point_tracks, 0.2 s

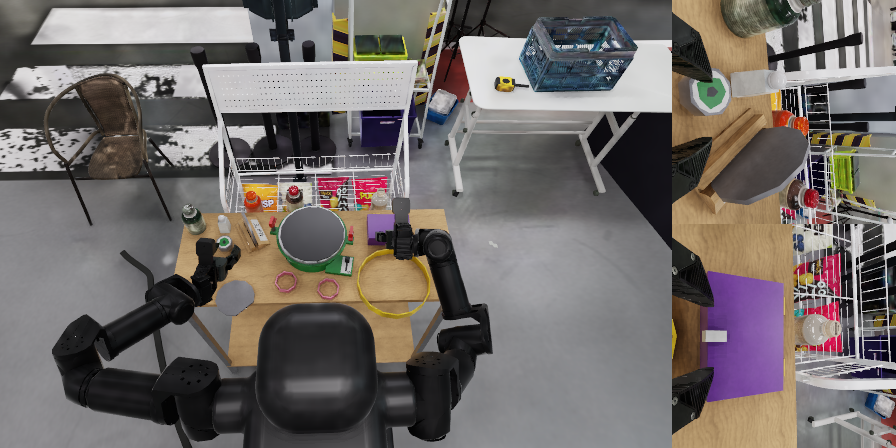R 188 33 1374, 0 -8 100, 100 0 0, 58. L -367 72 1381, 5 -45 89, 100 9 -1, 52. Camera 1361, 1 -55 -84
0: (397.6, 238.2, 1.255)
1: (380.6, 234.0, 1.374)
2: (403.8, 233.9, 1.374)
10: (215.7, 264.6, 1.274)
11: (237.6, 246.3, 1.381)
12: (216.3, 244.3, 1.382)

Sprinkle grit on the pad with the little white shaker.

0: (397.6, 238.2, 1.255)
1: (380.8, 234.0, 1.374)
2: (403.7, 233.9, 1.375)
10: (214.7, 264.3, 1.285)
11: (235.7, 244.0, 1.388)
12: (214.6, 242.6, 1.389)
